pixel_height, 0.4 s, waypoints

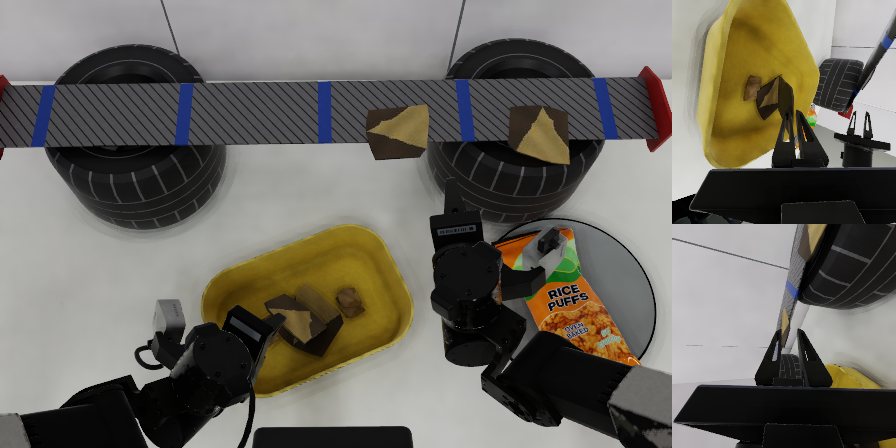R 127 669 348, 1 20 98, 22 95 -20, 23. L -74 766 232, 45 58 68, 31 -82 48, 10. Camera 851, 0 91 42, 100 0 0

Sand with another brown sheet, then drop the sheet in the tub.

R407200175511501526501 L271320095500500501522
